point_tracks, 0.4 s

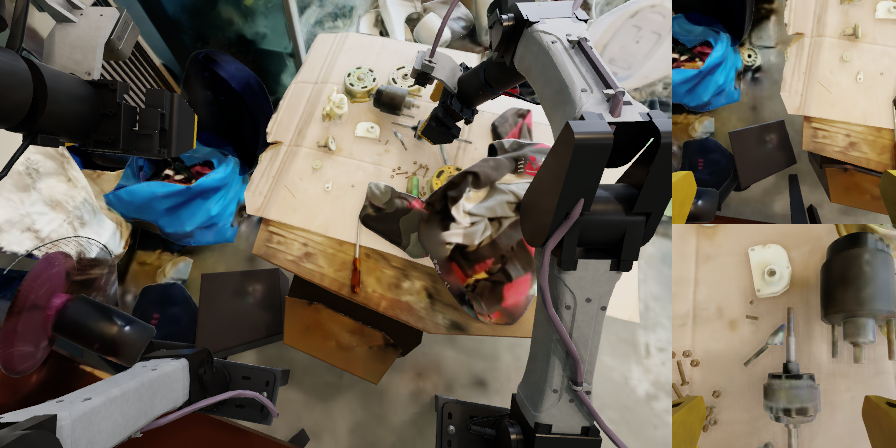R 176 -206 646, -48 14 87, 35 -88 34, 80. L -218 -106 387, 16 -7 99, 98 11 -15, 94. Camera 618, -8 -37 -92
0: (485.2, 81.7, 0.542)
1: (423.5, 134.9, 0.629)
2: (437.0, 93.9, 0.662)
10: (31.3, 98.2, 0.268)
11: (188.0, 132.6, 0.378)
12: (96.2, 125.3, 0.395)

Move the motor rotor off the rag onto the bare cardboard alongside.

0: (479.6, 93.0, 0.567)
1: (420.9, 142.4, 0.654)
2: (434.0, 102.6, 0.687)
10: (31.3, 98.2, 0.268)
11: (188.0, 132.5, 0.378)
12: (96.2, 125.3, 0.395)
